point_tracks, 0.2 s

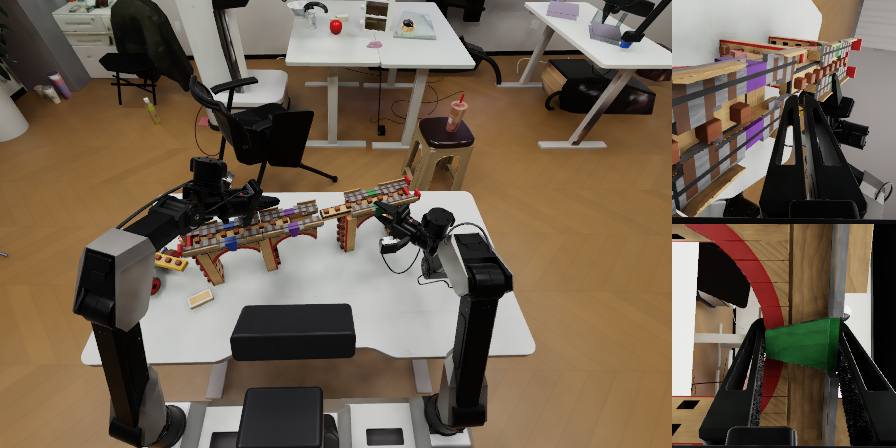R 117 -42 851, -75 -51 42, 0 -64 -77, 38. L -156 -57 770, 70 -12 70, 43 -72 -55, 3. Camera 804, 1 -63 -78
0: (413.9, 231.4, 0.801)
1: (376.2, 216.0, 0.873)
2: (378.5, 202.1, 0.828)
10: (230.4, 205.3, 0.686)
11: (276.3, 198.2, 0.764)
12: (273.5, 205.0, 0.776)

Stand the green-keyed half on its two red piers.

0: (415.3, 230.3, 0.796)
1: (378.3, 209.7, 0.852)
2: (379.2, 204.9, 0.837)
10: (230.3, 205.3, 0.686)
11: (276.2, 198.3, 0.764)
12: (273.4, 205.0, 0.776)
